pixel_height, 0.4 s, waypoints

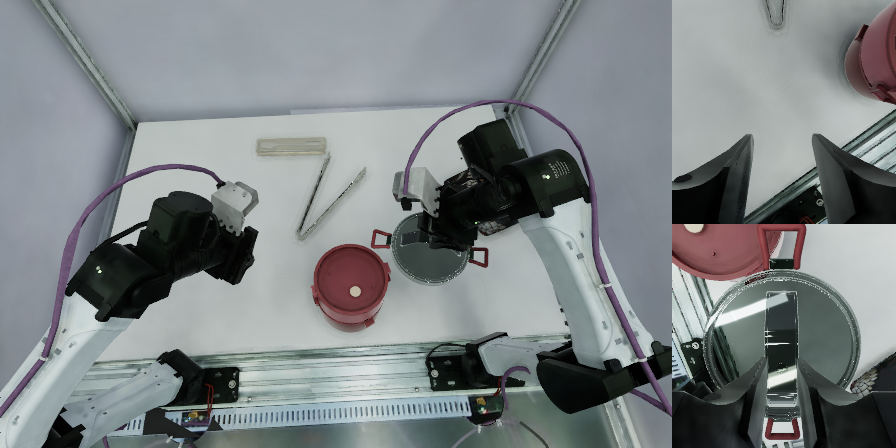R 167 601 293, -52 85 12, 19 -2 98, 24. L -181 626 277, 37 72 58, 84 1 -55, 49. Camera 876, -1 88 47, 100 1 0

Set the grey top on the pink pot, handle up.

R372246295499517503476 L240252250500500500501
